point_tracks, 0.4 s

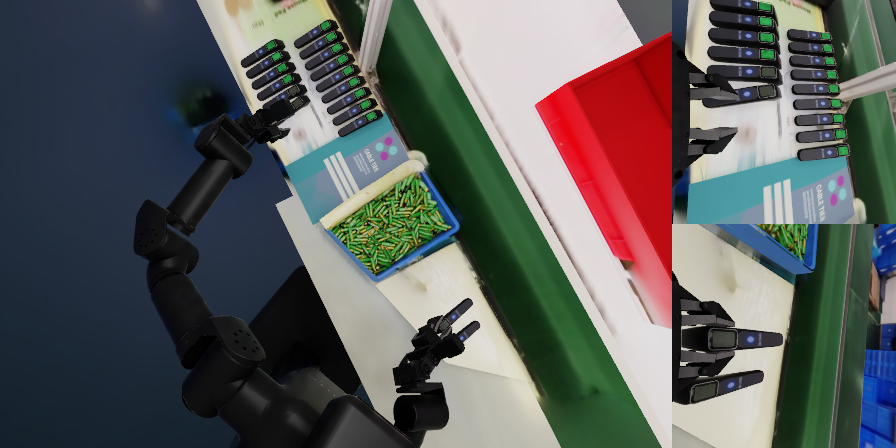R 309 294 1120, 57 -37 74, 61 79 -8, 33. L -161 -299 1148, 39 -31 86, 43 90 13, 39. Camera 1215, 0 -5 -100
0: (426.2, 350.5, 1.032)
1: (436.8, 317.8, 1.122)
2: (448.3, 332.5, 1.118)
10: (259.0, 127.5, 1.044)
11: (286.1, 132.7, 1.152)
12: (277.4, 114.4, 1.144)

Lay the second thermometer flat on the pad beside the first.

0: (427.6, 348.5, 1.052)
1: (440.4, 322.2, 1.145)
2: (444.2, 327.9, 1.144)
10: (256.2, 124.3, 1.056)
11: (282.8, 126.8, 1.163)
12: (271.9, 109.3, 1.154)
